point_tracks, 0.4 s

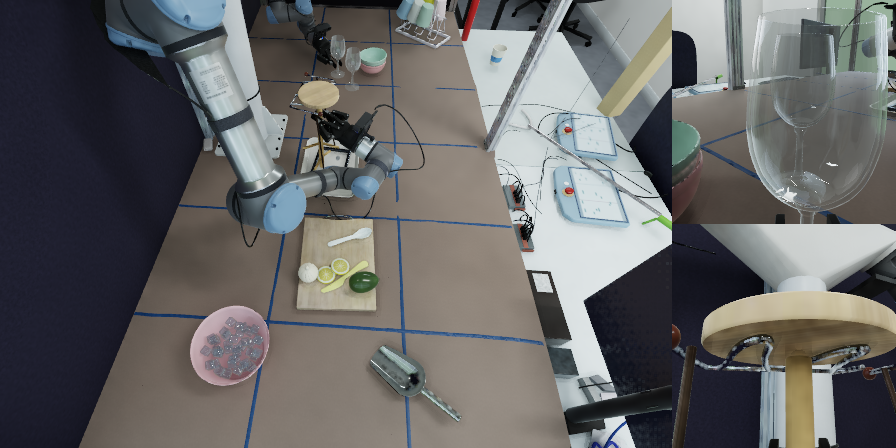R -62 -363 1136, -82 -57 3, 51 -71 49, 30. L 7 -785 1690, 55 80 -24, -82 47 -33, 31. Camera 1001, 0 -57 -82
0: (347.1, 134.6, 1.133)
1: (313.2, 118.4, 1.124)
2: (321.4, 110.0, 1.148)
10: (324.2, 47.8, 1.718)
11: (333.2, 66.0, 1.681)
12: (341.8, 62.6, 1.698)

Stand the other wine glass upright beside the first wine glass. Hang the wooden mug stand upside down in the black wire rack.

0: (363.5, 143.7, 1.130)
1: (329.6, 127.5, 1.121)
2: (337.4, 118.9, 1.146)
10: (317.6, 39.5, 1.734)
11: (326.3, 57.3, 1.697)
12: (335.0, 54.0, 1.714)
